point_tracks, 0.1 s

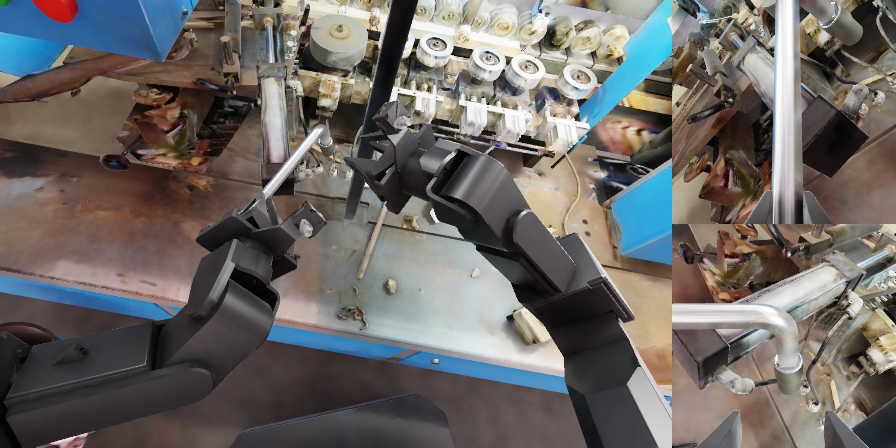R 33 -100 500, -69 -38 61, 59 -78 19, 37. L -97 -27 473, 3 -68 73, 61 59 53, 13. Camera 766, 9 -44 -89
0: (434.3, 178.4, 0.426)
1: (347.9, 167.7, 0.494)
2: (371.7, 137.2, 0.505)
10: (242.0, 275.5, 0.386)
11: (271.3, 211.4, 0.482)
12: (253.2, 195.6, 0.464)

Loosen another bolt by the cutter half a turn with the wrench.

0: (433.5, 175.4, 0.425)
1: (346.8, 165.1, 0.493)
2: (371.3, 133.9, 0.504)
10: (242.0, 275.6, 0.386)
11: (267.7, 208.3, 0.479)
12: (256.8, 198.9, 0.468)
